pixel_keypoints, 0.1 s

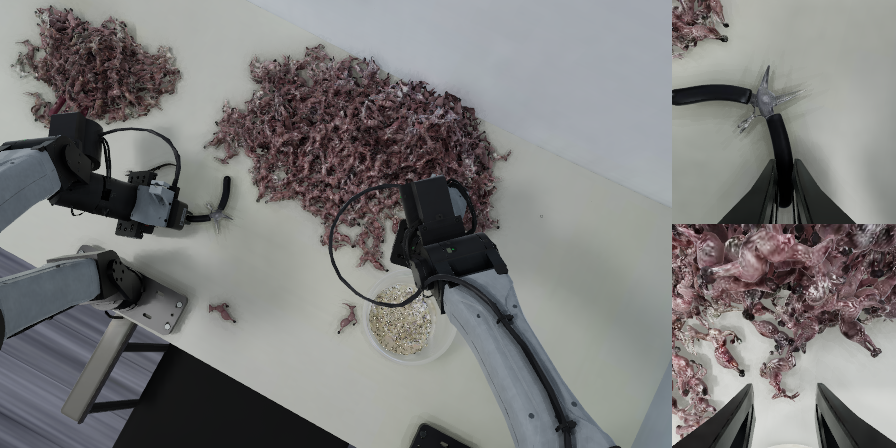R 139 30 714, 7 -7 100, 96 26 -5, 41. L -255 -12 741, 62 22 75, -17 98 -15, 13. Camera 753, 0 -15 -99

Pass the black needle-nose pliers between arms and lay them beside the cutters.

R597541505566520505606536504 L276461500345509498351469501
